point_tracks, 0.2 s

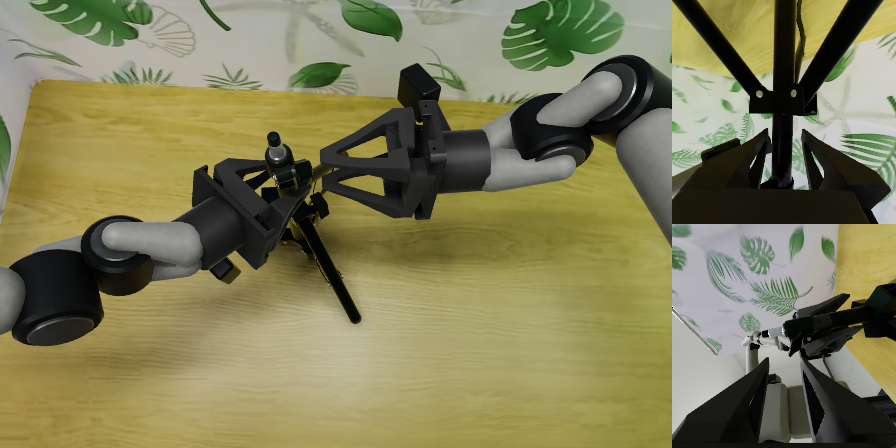R -2 -50 432, -100 6 0, 3 49 87, 37. L -53 -48 524, 63 -51 58, -72 -66 21, 41. Camera 696, -1 -30 -95
0: (464.6, 161.3, 0.433)
1: (332.7, 150.0, 0.408)
2: (334.7, 186.9, 0.457)
10: (202.3, 237.6, 0.454)
11: (269.4, 162.9, 0.530)
12: (308.3, 198.3, 0.517)

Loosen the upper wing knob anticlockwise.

0: (464.6, 161.3, 0.433)
1: (332.6, 149.7, 0.407)
2: (334.7, 187.2, 0.458)
10: (202.3, 237.9, 0.454)
11: (270.2, 164.0, 0.530)
12: (307.2, 197.5, 0.518)
